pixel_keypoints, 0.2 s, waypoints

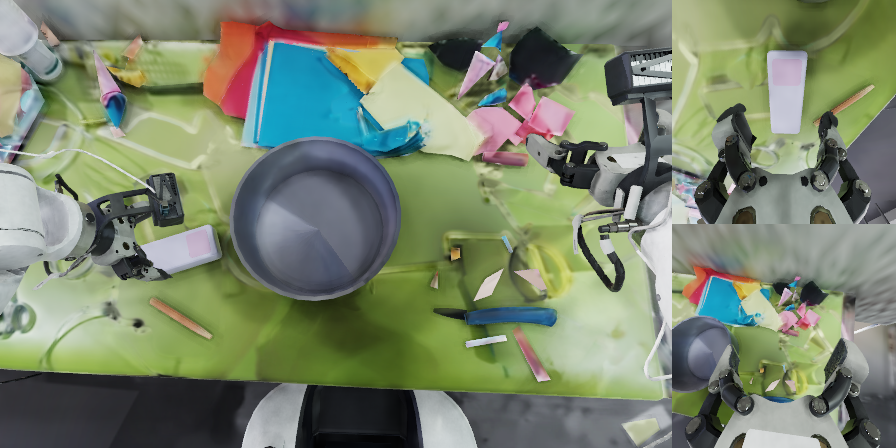R 276 -103 507, -8 -62 78, 99 -12 1, 120. L -280 35 713, 33 17 93, 33 90 -28, 91. Camera 752, -4 -29 -96

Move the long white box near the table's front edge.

L274523538339584533325494530
